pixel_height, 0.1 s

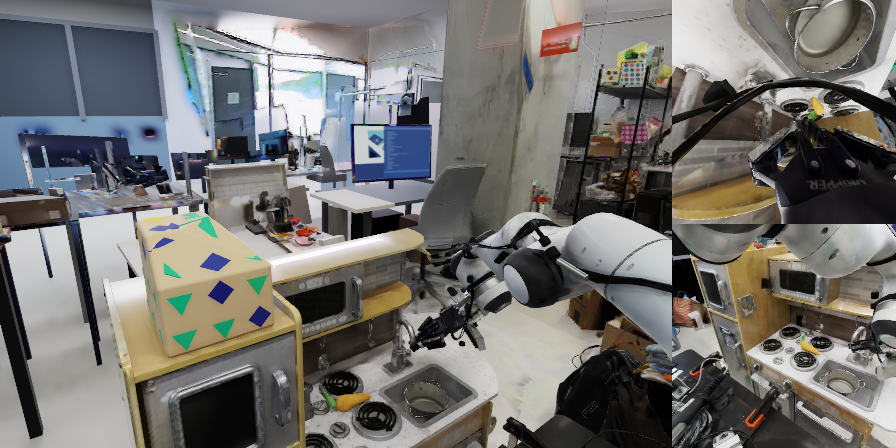R 233 664 1028, -78 63 -1, 0 -1 -100, 20. Camera 864, 0 27 96, 100 0 0

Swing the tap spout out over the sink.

R418345196501493500480
